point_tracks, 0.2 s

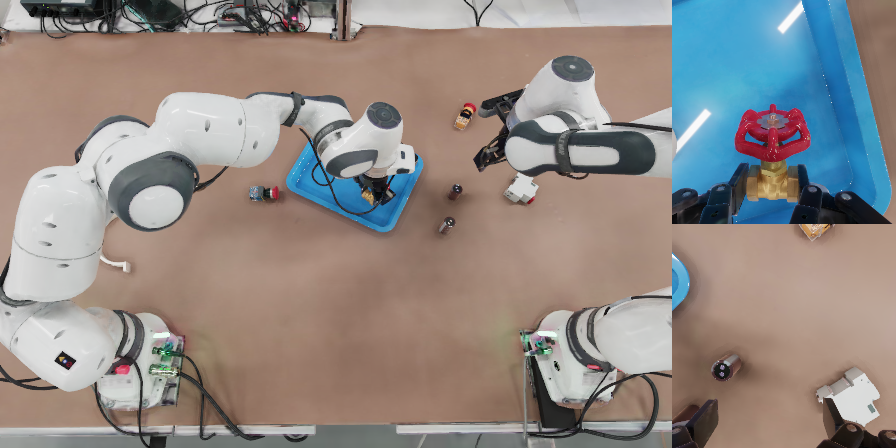R 406 -153 1012, 0 34 94, 93 -35 12, 83. L 95 -75 1094, 1 39 92, 71 65 -28, 39. Camera 1045, 0 -35 -94
0: (515.6, 138.3, 0.899)
1: (477.7, 170.7, 1.006)
2: (513.6, 157.3, 1.018)
10: (373.9, 174.8, 0.983)
11: (378.4, 203.4, 1.085)
12: (362.6, 189.9, 1.102)

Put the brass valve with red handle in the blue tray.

0: (515.1, 138.6, 0.903)
1: (477.5, 171.0, 1.009)
2: (513.7, 157.9, 1.021)
10: (374.4, 175.1, 1.003)
11: (373.2, 197.1, 1.113)
12: (367.9, 192.5, 1.118)
